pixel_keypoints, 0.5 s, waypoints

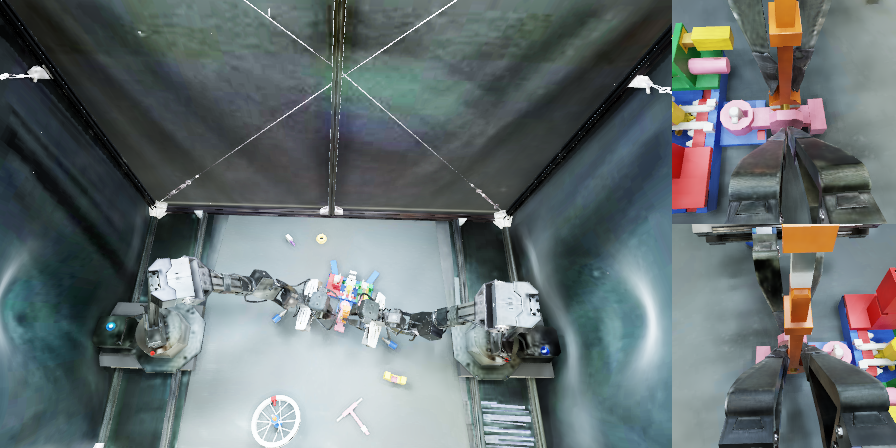R 31 277 1209, -85 1 53, 25 -87 42, 7. L -9 278 1234, 76 44 48, -25 88 -41, 0. Camera 1269, 3 -43 -90

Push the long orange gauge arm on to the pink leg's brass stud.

R544643501506642502507633499 L466615499496643498498629501
